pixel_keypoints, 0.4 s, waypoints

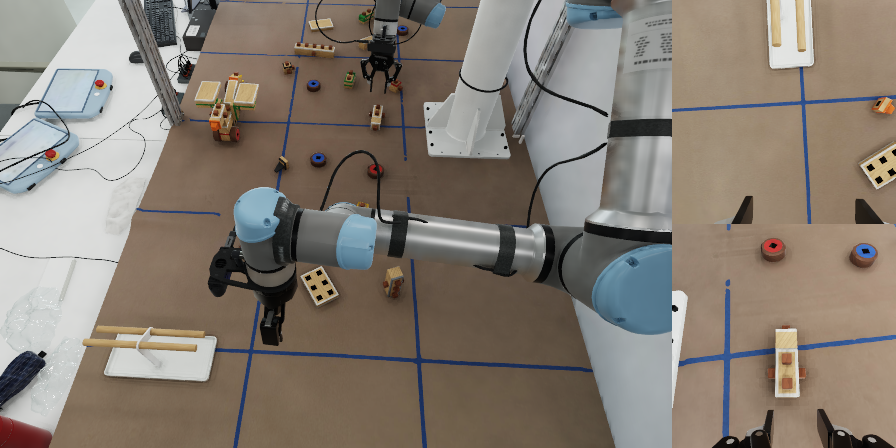R 145 -462 1460, -6 84 54, -99 -14 10, 45. L -104 178 807, -1 62 78, 12 -78 62, 87. Camera 1007, 0 -58 -82

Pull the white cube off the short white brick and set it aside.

R547256504554311504533308505
